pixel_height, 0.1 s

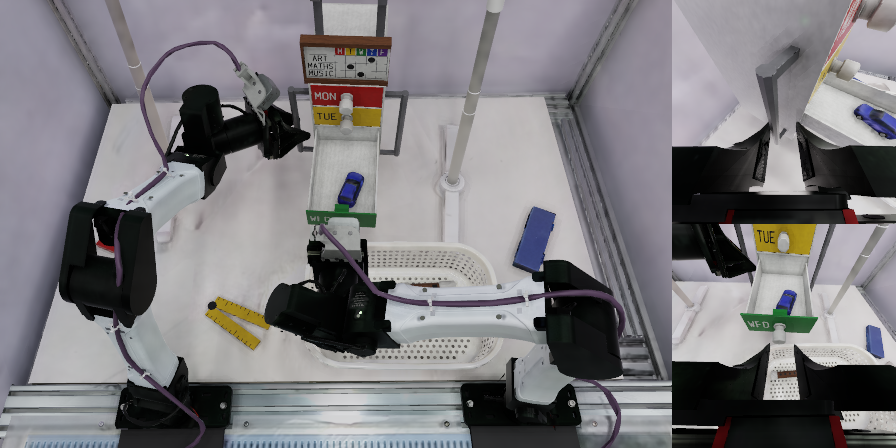R -4 726 393, 6 15 99, 100 -5 -5, 36. L -85 712 638, 86 11 49, 49 3 -87, 37. Camera 944, -2 86 51, 100 2 0

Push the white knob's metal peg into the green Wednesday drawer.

R341239232501501505501 L297126236499502498501
